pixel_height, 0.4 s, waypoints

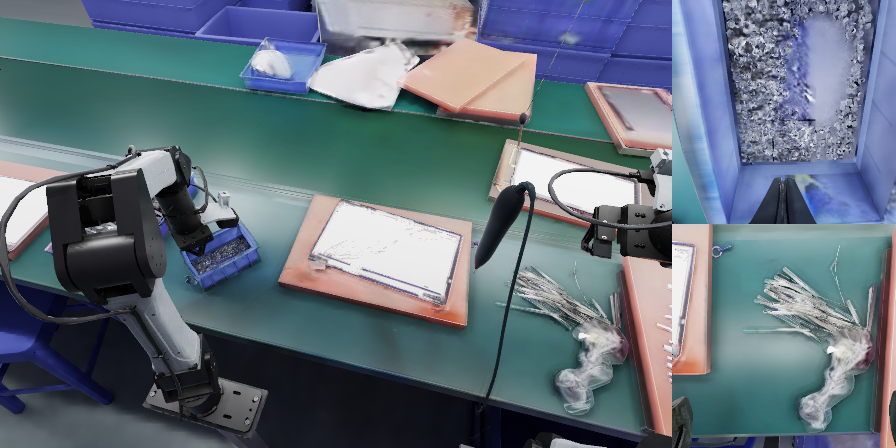R 409 416 305, 11 89 44, 97 0 -23, 98. L -302 648 471, 0 100 -1, 58 0 -82, 2. Camera 719, 0 76 64, 100 0 0

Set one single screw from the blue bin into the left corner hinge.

L215240114499486500498
